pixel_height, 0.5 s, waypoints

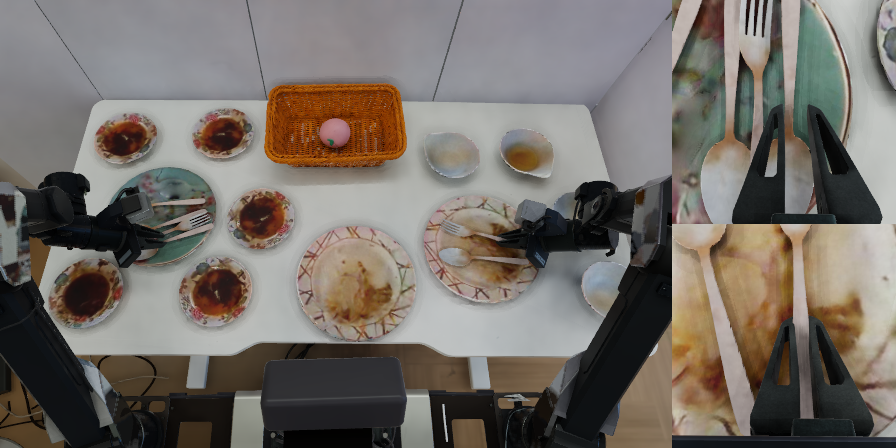R 341 836 359, -66 71 24, 33 -1 94, 10. L -344 807 347, 56 79 25, 43 -2 -90, 17. Camera 856, 0 90 43, 100 0 0

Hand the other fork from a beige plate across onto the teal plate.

R504235056497499500490 L198231101497519497506
